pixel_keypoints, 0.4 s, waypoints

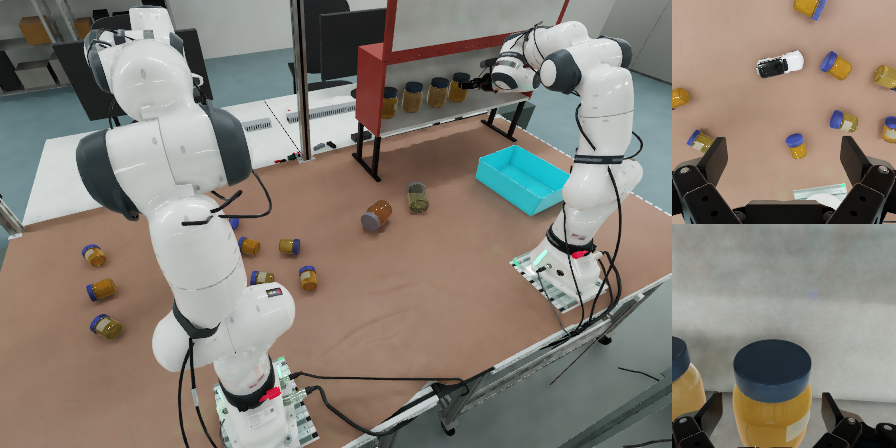R 593 -642 1595, -44 -31 84, 88 -34 34, 88. L -423 -193 974, -5 77 63, 98 -9 19, 88. Camera 950, 1 -73 -69

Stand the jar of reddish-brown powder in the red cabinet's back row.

R635311434607339437618319444
